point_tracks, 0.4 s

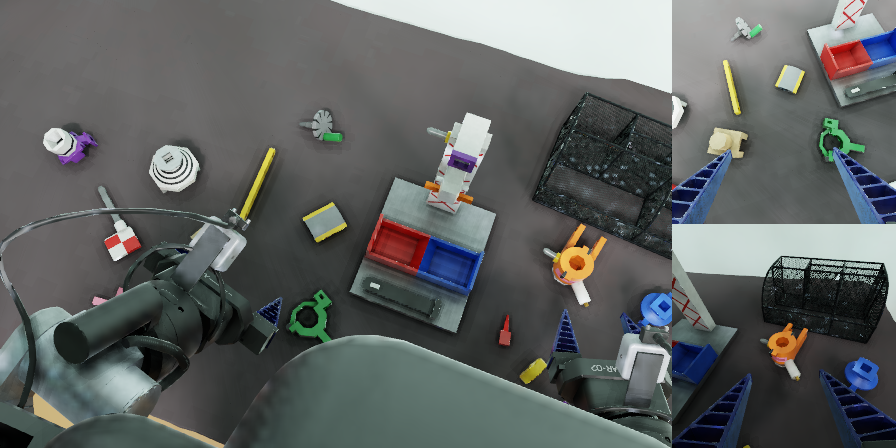R 316 115 808, 5 -72 69, 100 6 -1, 70. L -113 64 809, 39 -26 88, 80 57 -19, 103. Camera 892, 0 -33 -95
0: (619.4, 408.1, 0.725)
1: (558.6, 316.0, 0.808)
2: (632.6, 320.6, 0.807)
10: (185.1, 313.2, 0.703)
11: (283.1, 306.3, 0.798)
12: (205.2, 246.9, 0.821)

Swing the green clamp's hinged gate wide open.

0: (612.9, 386.5, 0.772)
1: (554.2, 299.6, 0.847)
2: (618.4, 297.7, 0.847)
10: (247.7, 313.9, 0.711)
11: (302.6, 319.9, 0.819)
12: (277.8, 291.2, 0.830)
